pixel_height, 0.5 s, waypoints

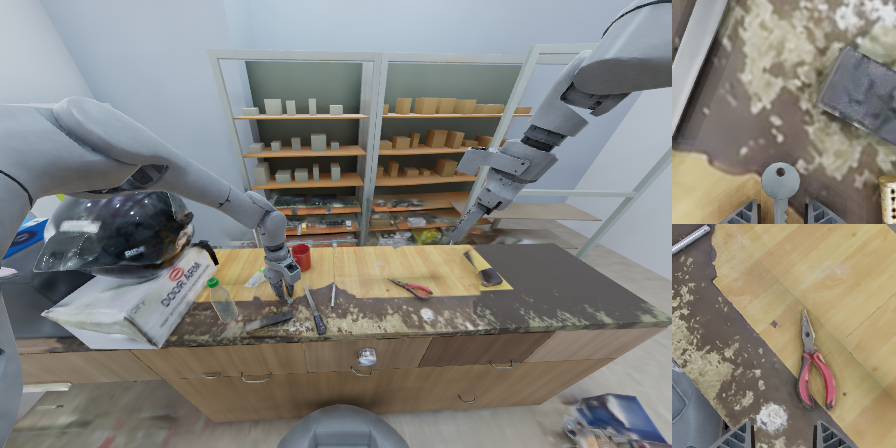R 325 301 426, -20 96 17, 64 0 77, 32. L -188 622 470, 0 100 0, -68 0 -74, 23. Base. Camera 637, 0 54 84, 100 0 0

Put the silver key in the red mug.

R456233335500500500502 L286297010500500500495 B500500500
